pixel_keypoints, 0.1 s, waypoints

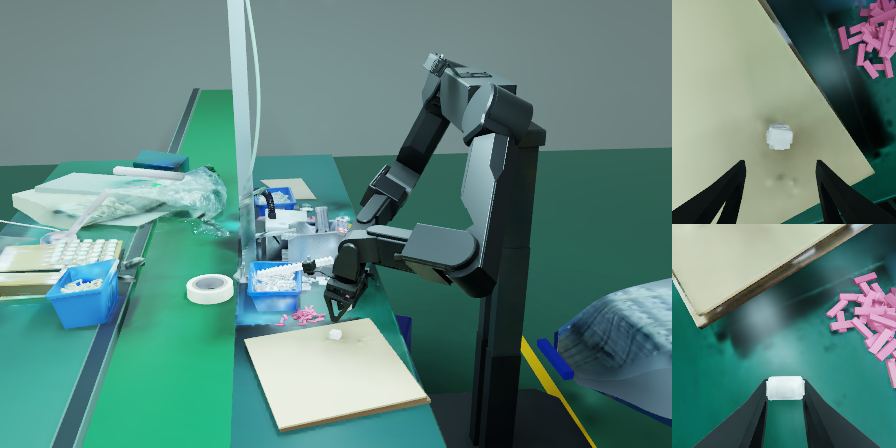R 30 202 1947, -18 93 -32, -95 -9 28, 26. L 6 202 1754, -20 90 40, 29 -33 90, 54. Camera 877, 0 -94 -34

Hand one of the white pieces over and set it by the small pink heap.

R520553501523620499500616501 L512565500507620502497644499
